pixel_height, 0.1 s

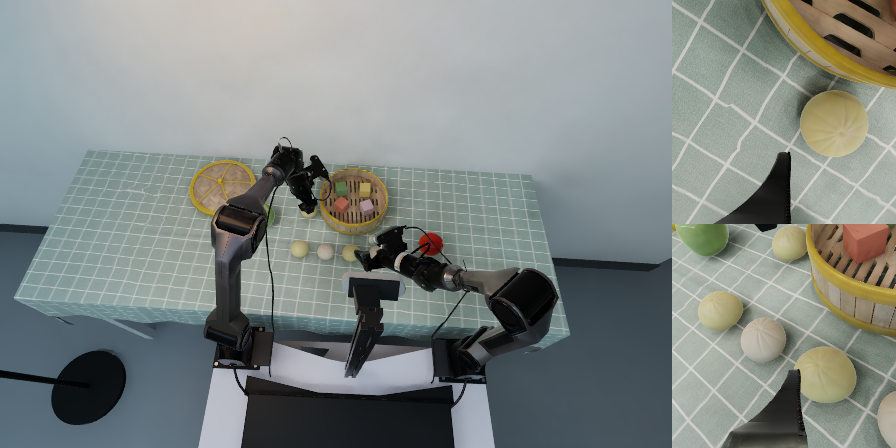R 106 926 428, -56 60 57, 80 24 55, 76. L -81 938 597, 14 99 7, 45 0 -89, 75. Camera 1024, 1 88 48, 100 -1 0

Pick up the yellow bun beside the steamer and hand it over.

R368247111523489501501 L305199086500500500501
